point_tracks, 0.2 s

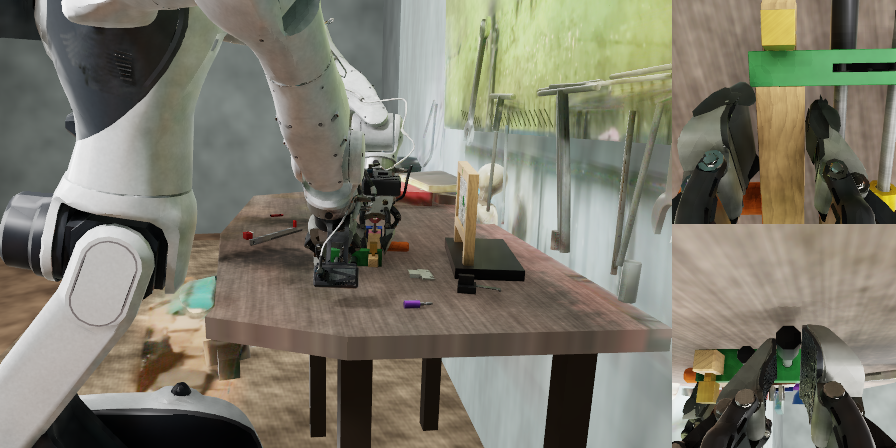R -4 75 1017, 2 72 69, -100 -3 6, 14. L 73 47 1119, -4 96 -28, -100 -2 8, 28. Camera 336, 0 -97 -24
0: (331.6, 216.8, 0.933)
1: (343.3, 266.9, 1.016)
2: (324.0, 266.2, 1.018)
10: (375.3, 189.7, 1.153)
11: (361.5, 247.8, 1.121)
12: (386.3, 248.4, 1.118)

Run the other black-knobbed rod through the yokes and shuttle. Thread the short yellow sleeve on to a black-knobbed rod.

0: (332.4, 214.9, 0.950)
1: (339.9, 264.2, 1.033)
2: (328.7, 263.8, 1.034)
10: (375.3, 189.7, 1.154)
11: (368.7, 247.9, 1.121)
12: (379.0, 248.1, 1.119)
